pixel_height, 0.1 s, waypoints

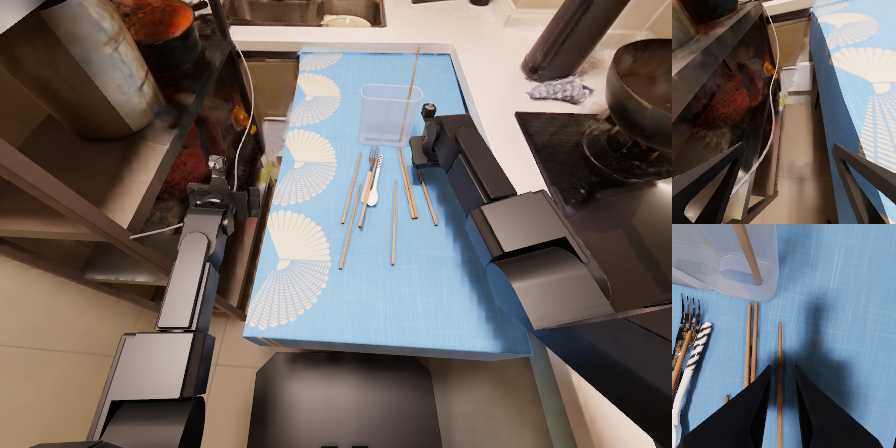R 218 517 480, -3 93 36, 100 -1 10, 26. L -248 514 391, -9 52 85, 99 14 2, 99. Base. Camera 540, 0 86 50, 100 0 0

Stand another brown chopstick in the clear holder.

R420166014500499500501 L232191026499500499500 B500500500
